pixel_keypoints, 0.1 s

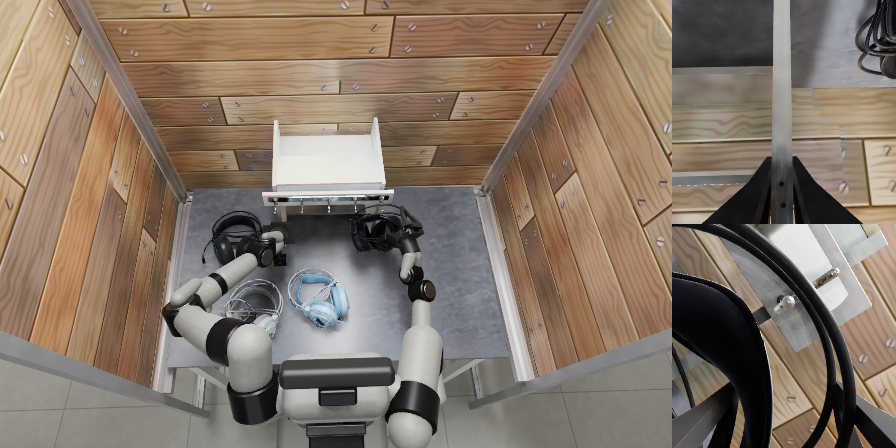R 185 -30 1267, -29 -89 35, 56 -45 -69, 58. L -187 6 1398, -5 -33 94, -100 2 -4, 12. Camera 1394, 2 -48 -88

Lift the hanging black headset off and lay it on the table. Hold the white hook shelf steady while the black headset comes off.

R574538488557487476564479498 L442522500443503500448503500
